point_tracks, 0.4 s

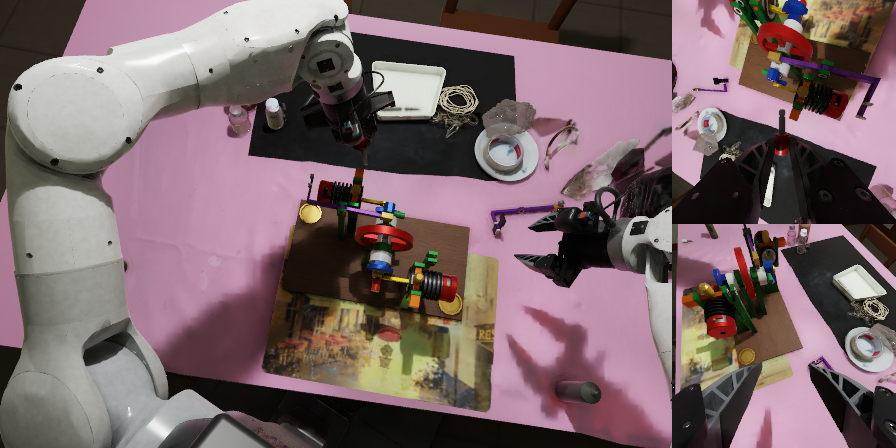R 338 35 785, -48 2 88, 48 -83 28, 56. L 44 -149 811, 24 39 89, -96 23 16, 14. Camera 960, 0 -33 -95
0: (600.3, 245.7, 0.680)
1: (523.7, 263.0, 0.775)
2: (539.5, 226.0, 0.796)
10: (345.5, 97.5, 0.705)
11: (351.4, 143.0, 0.814)
12: (370.1, 138.1, 0.808)

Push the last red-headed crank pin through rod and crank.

0: (600.3, 245.6, 0.680)
1: (523.8, 262.8, 0.775)
2: (539.5, 226.0, 0.796)
10: (377.3, 122.3, 0.758)
11: (379.3, 165.2, 0.863)
12: (389.9, 165.0, 0.859)
